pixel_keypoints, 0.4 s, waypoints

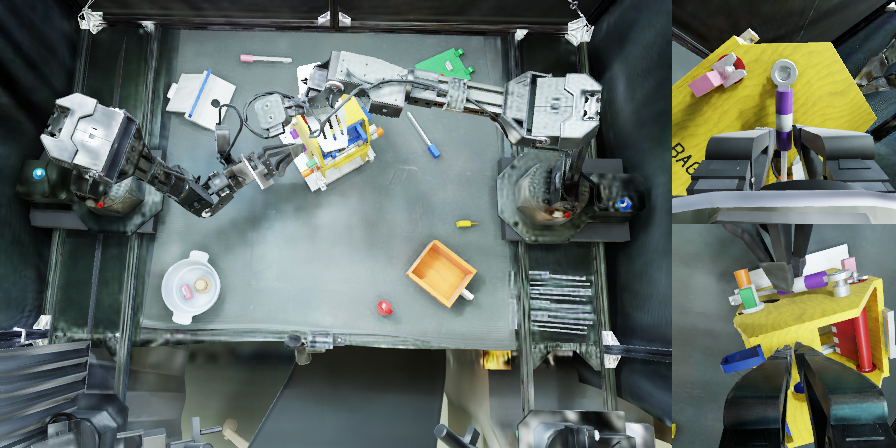R -35 -176 887, -20 18 96, -29 -95 12, 0. L -76 -155 967, 84 -54 6, 29 35 -89, 13. Camera 1064, 1 -19 -98

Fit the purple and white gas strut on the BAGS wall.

R491322524484370522481355522 L412430498464390507463387496
